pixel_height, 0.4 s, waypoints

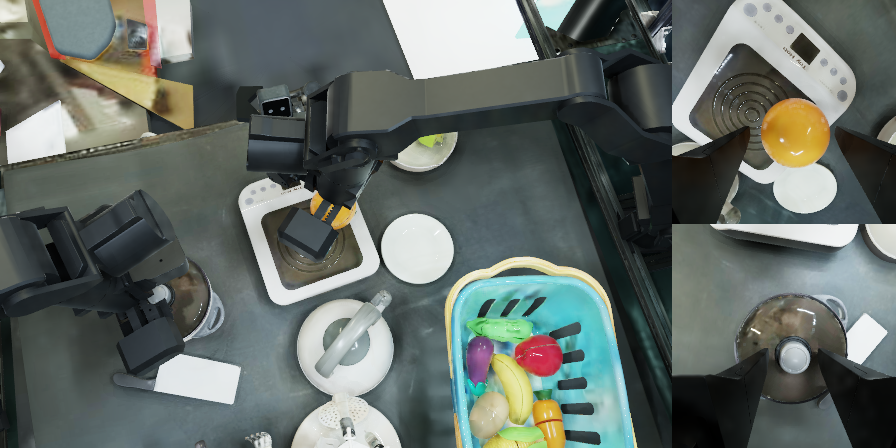R -211 691 139, 20 97 10, 48 -1 -88, 44. L 4 708 260, -9 100 2, 50 3 86, 78. Camera 781, 1 95 31, 100 -1 0

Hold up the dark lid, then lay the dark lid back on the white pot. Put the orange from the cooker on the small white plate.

R157294089500500500501 L332208062501500500501
